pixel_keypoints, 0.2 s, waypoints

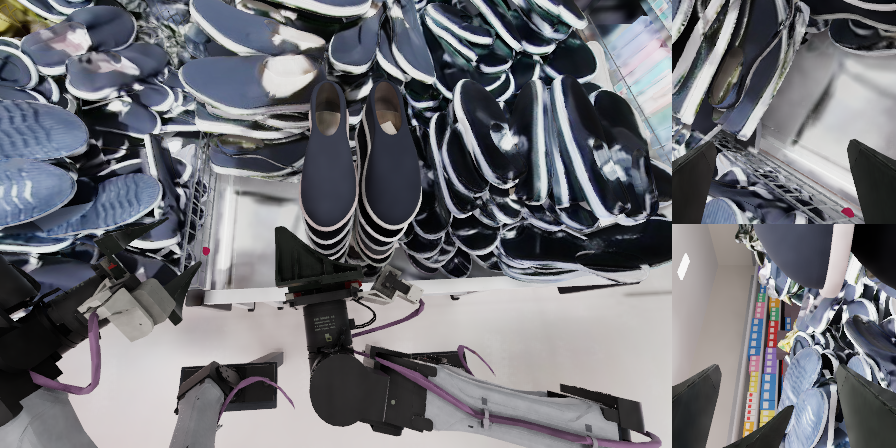R -64 26 392, -16 -93 33, -2 33 94, 71. L -234 32 415, 64 -54 54, 40 84 37, 80. Camera 764, 3 -35 -94

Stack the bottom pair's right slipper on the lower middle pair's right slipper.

R465664513449515507458543516 L254615500364573501322488497
